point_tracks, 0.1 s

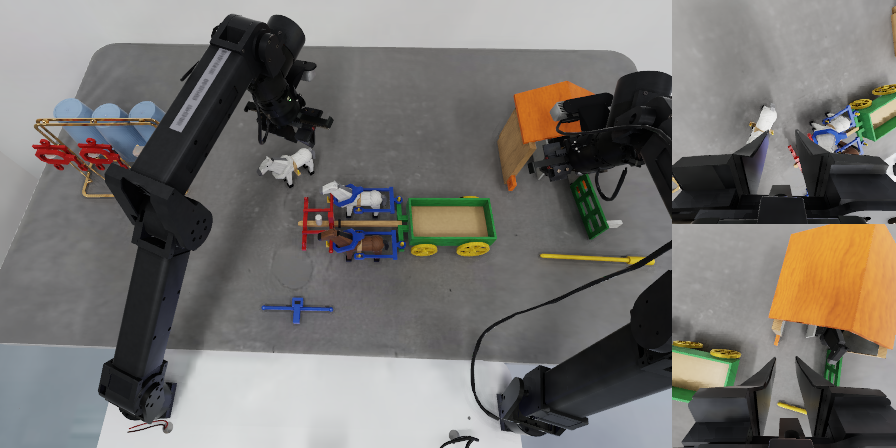R 390 -105 691, -5 3 100, 98 -20 6, 25. L -64 -160 726, 28 35 90, 87 30 -39, 34. Camera 717, -2 -43 -90
0: (601.0, 151.3, 0.571)
1: (539.6, 168.3, 0.690)
2: (563.4, 163.6, 0.692)
10: (276.2, 99.8, 0.619)
11: (314.7, 143.2, 0.716)
12: (290.7, 137.1, 0.737)

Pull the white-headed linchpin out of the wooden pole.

0: (582.9, 153.9, 0.570)
1: (522.7, 172.8, 0.687)
2: (545.2, 165.5, 0.691)
10: (274.6, 100.9, 0.618)
11: (315.8, 142.9, 0.713)
12: (291.0, 140.6, 0.734)
